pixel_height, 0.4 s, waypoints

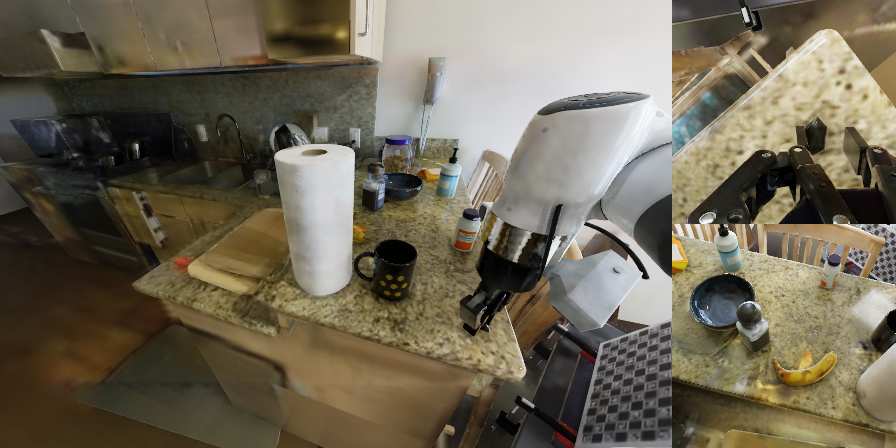R 243 361 246, 0 100 0, -87 1 -50, 36. Camera 378, -1 53 85, 100 2 0

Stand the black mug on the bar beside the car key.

R481294078500499500500
